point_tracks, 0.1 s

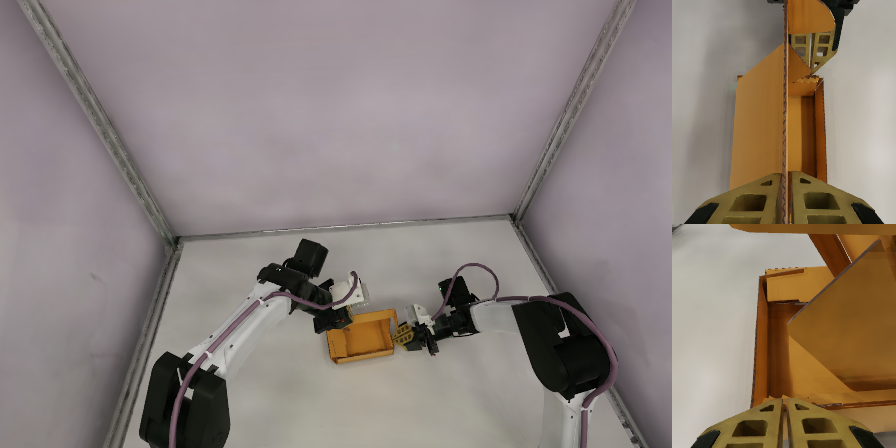R 150 286 865, -92 34 21, -11 -71 69, 0. L 28 210 791, 62 46 63, 16 71 -68, 1. Camera 884, -3 -68 -73
0: (444.6, 326.1, 0.840)
1: (397.8, 343.7, 0.858)
2: (396.0, 336.1, 0.872)
10: (312.9, 299.8, 0.715)
11: (349.2, 321.2, 0.783)
12: (347.4, 312.9, 0.798)

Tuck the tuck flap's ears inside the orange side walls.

0: (444.6, 326.1, 0.840)
1: (397.8, 343.7, 0.858)
2: (395.9, 336.1, 0.872)
10: (312.5, 298.1, 0.716)
11: (348.9, 319.5, 0.784)
12: (347.2, 311.6, 0.798)
